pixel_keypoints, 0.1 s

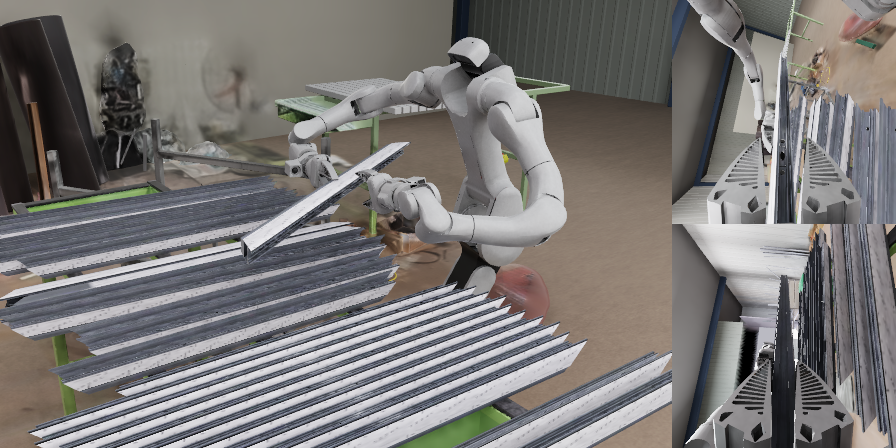R -8 -108 1966, 31 37 -87, -8 93 37, 42. L 77 -99 1893, -36 -13 92, 24 94 23, 76. Camera 955, 0 -94 -34

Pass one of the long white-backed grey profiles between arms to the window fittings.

R485425500497439504497449496 L534455508521474508513421506
